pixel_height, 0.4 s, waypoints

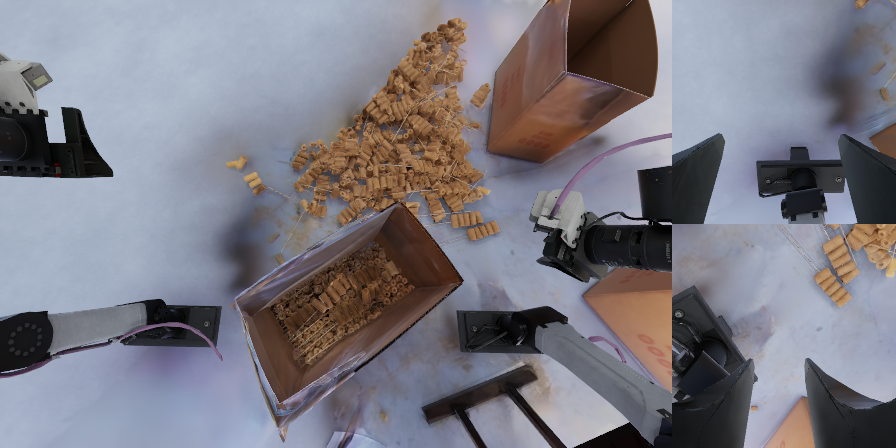R 372 477 91, -33 91 26, 45 -9 89, 38. L -448 418 227, 2 89 46, 100 0 -4, 87. Camera 830, -1 96 28, 100 1 0

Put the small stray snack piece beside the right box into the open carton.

R574264319499528499501 L080168412500500500501
